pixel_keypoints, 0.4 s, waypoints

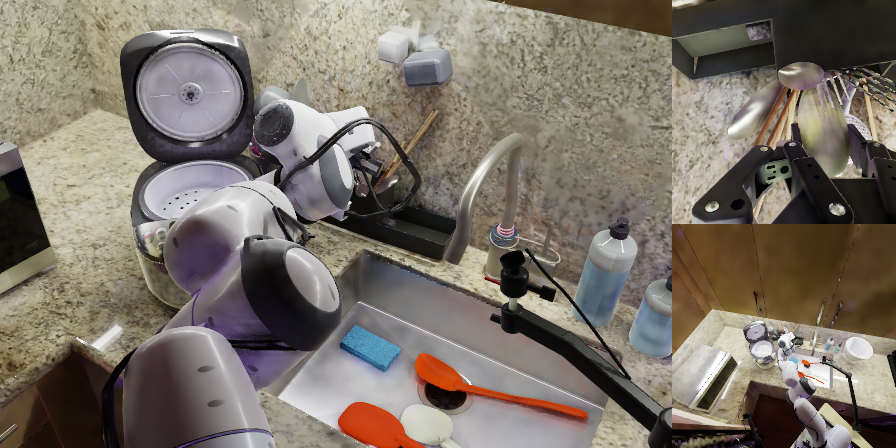R 55 -118 1240, 42 7 91, -80 -45 40, 42. Camera 1004, 0 -79 -62

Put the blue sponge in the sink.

R509391502538415509530407496
